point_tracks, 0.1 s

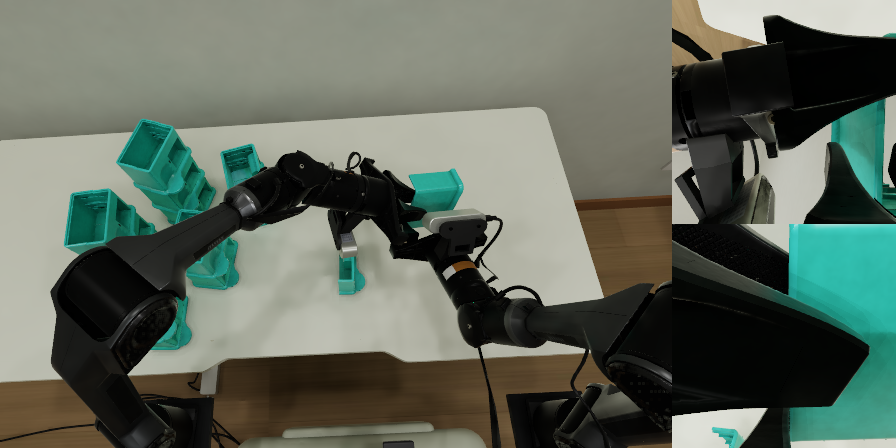R 152 -9 722, -26 -66 71, 96 -11 25, 79. L 122 -30 669, 85 13 50, -24 -76 60, 29. Camera 852, -4 -40 -91
0: (455.8, 270.1, 0.637)
1: (397.2, 222.2, 0.710)
2: (449.6, 215.9, 0.734)
10: (349.4, 192.9, 0.608)
11: (406.9, 194.1, 0.684)
12: (417.7, 216.8, 0.654)

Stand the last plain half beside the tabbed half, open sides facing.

0: (455.8, 270.1, 0.637)
1: (408.1, 220.9, 0.714)
2: (439.3, 217.2, 0.729)
10: (355.9, 192.4, 0.613)
11: (413.7, 194.7, 0.685)
12: (422.5, 213.0, 0.661)
